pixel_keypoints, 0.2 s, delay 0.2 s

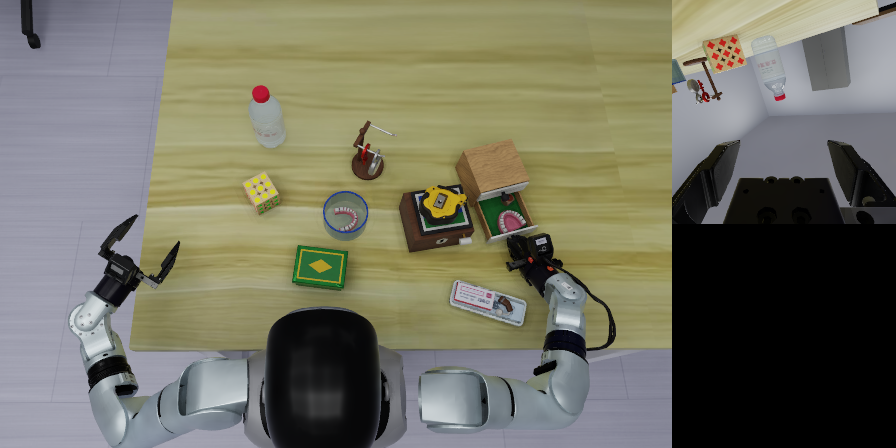R 343 32 1013, -24 -59 77, -96 25 -11, 15. L -308 17 897, 50 -81 31, -83 -54 -9, 79. Camera 975, 2 -35 -94

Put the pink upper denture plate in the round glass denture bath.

R713589500689522501667531499 L276604500294490500346539500
